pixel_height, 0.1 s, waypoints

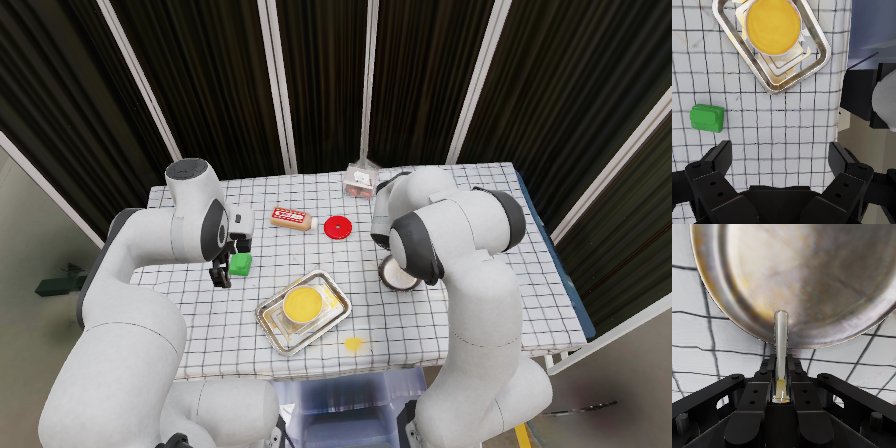R 206 1085 668, -7 91 40, -98 1 -18, 8. L -257 810 440, -1 100 -4, 4 -4 -100, 85. Camera 1108, 0 82 57, 100 0 0

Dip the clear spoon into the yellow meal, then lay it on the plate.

R401246026500500501492
